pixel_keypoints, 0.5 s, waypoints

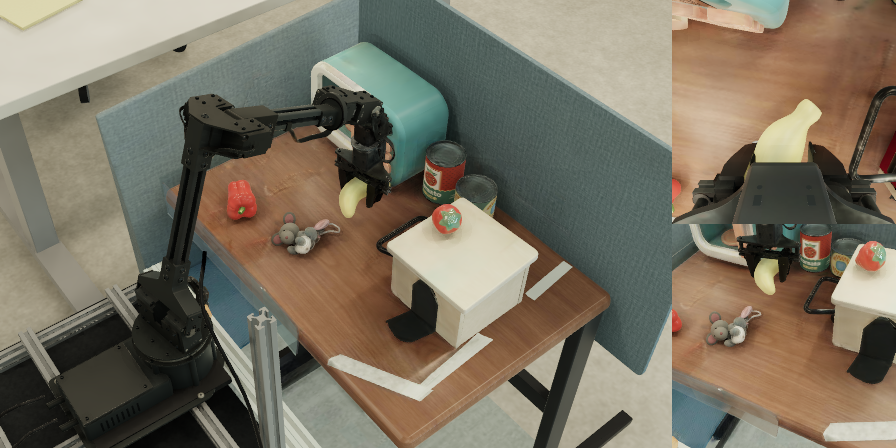R 37 -48 1325, -3 72 70, 76 47 -45, 41. Camera 981, 0 -70 -71

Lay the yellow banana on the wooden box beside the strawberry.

R584309413571413411586415430
